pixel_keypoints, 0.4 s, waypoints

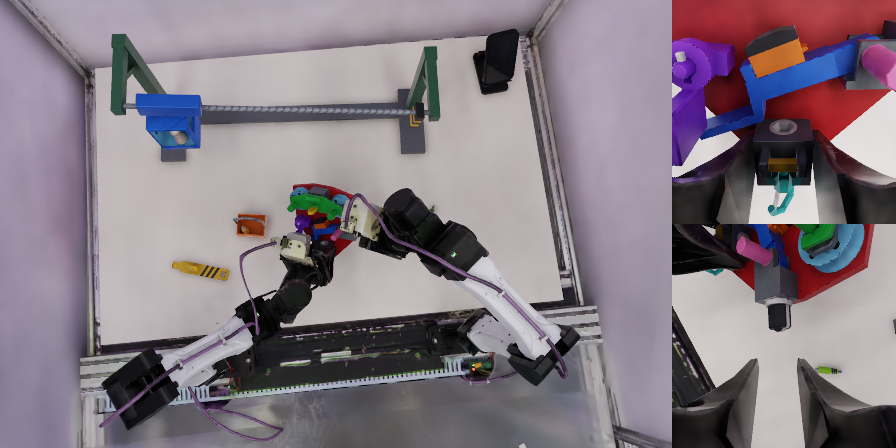R 86 22 1141, -56 -7 82, 27 -96 10, 31. L -28 52 1258, 38 -78 49, 90 19 -40, 38. Camera 1391, 1 -19 -98

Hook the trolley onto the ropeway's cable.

R591527500539543494554478495 L465604500491537506484534494
